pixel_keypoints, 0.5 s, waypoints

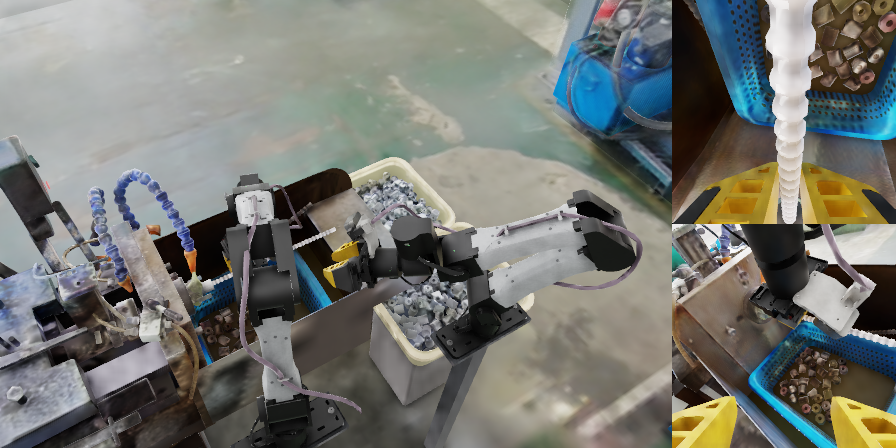R -4 79 1116, -94 6 34, 28 -48 83, 52. L -212 103 1225, -35 61 71, 50 76 -42, 10. Camera 1105, 1 -64 -77

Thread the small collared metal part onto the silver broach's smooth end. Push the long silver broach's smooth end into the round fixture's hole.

R557557500492574502503547498 L408527496398582498394570495
